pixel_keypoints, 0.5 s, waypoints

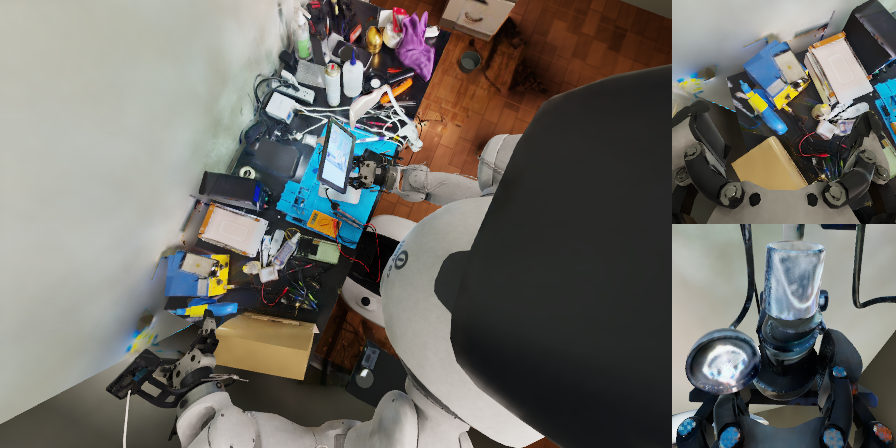R 7 -173 721, -98 -19 -2, -19 98 -11, 64. L -336 242 521, -61 -48 64, 67 -73 9, 120. Camera 895, 0 -11 -99

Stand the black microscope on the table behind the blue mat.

R483391492449362490444381496
